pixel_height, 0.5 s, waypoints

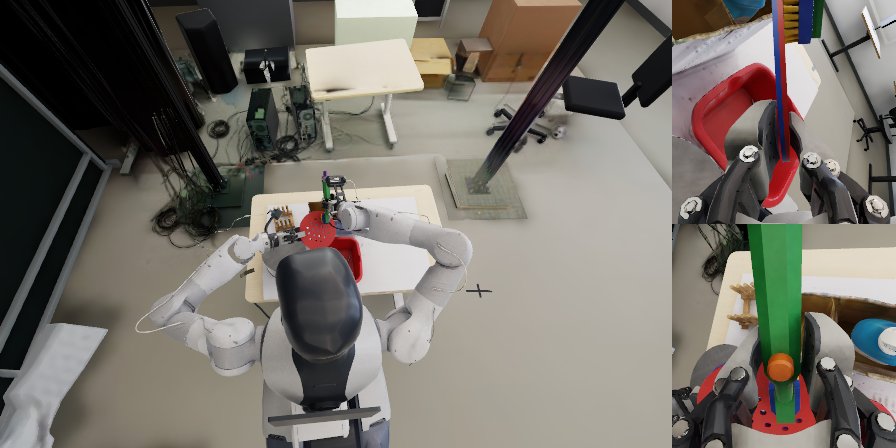R -40 994 663, -47 56 69, 88 35 32, 28. L -134 1064 546, 89 25 37, 41 -78 -47, 7. Camera 1294, 0 87 49, 100 0 0

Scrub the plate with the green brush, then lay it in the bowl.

R329197305500501500472 L303233231500501500493
